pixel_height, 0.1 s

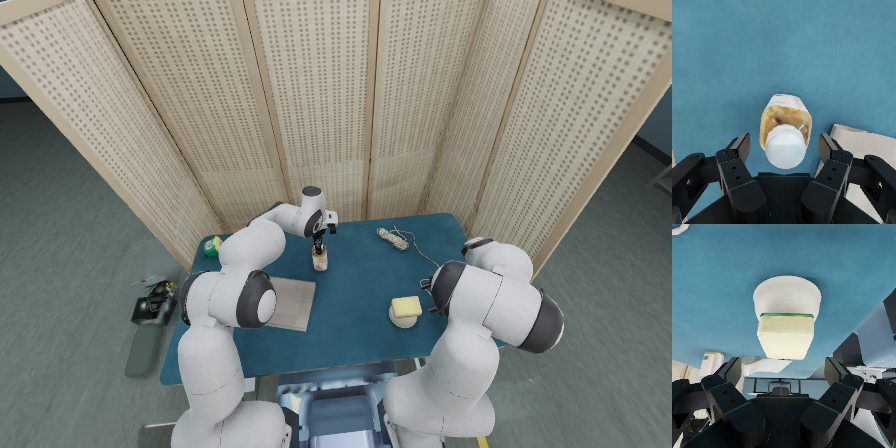R 327 987 435, -79 62 -5, 8 3 -100, 85. L -102 951 672, 0 100 0, 9 0 -100, 70. Camera 1123, -2 77 64, 100 3 0

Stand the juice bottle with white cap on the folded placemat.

R427299138496499500499 L319246172500500500501
